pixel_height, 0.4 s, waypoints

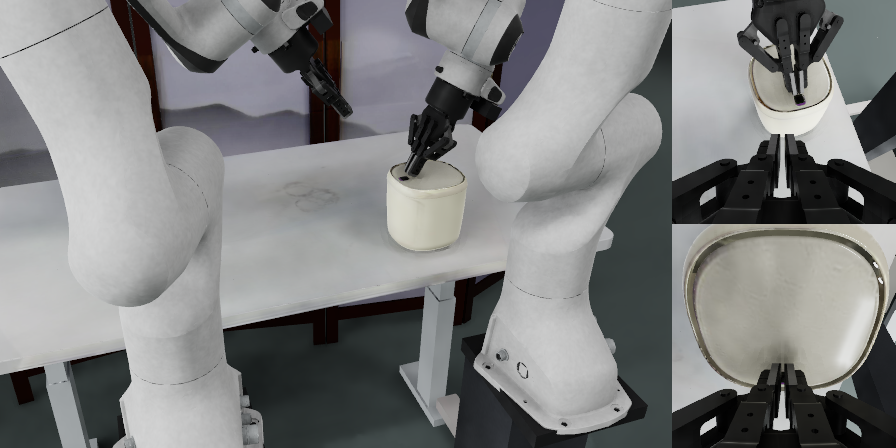R 142 550 1149, -43 88 -18, 39 0 -92, 5. L 11 441 1152, 61 79 7, 11 0 -99, 5. Camera 705, 0 51 86, 100 0 0

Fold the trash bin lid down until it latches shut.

R425132216499500500560 L337096284500500500559
